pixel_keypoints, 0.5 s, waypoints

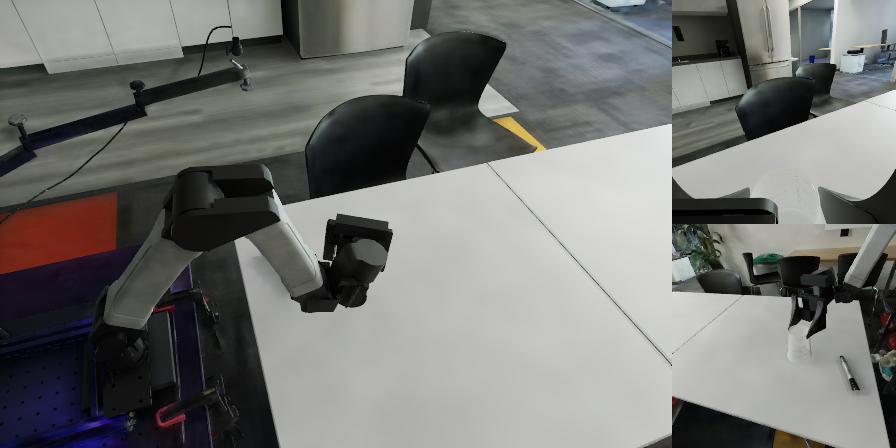R 43 35 887, 12 -63 76, 99 16 -3, 74. Camera 773, 2 -69 -73

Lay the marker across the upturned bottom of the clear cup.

R502557414493486427541510421
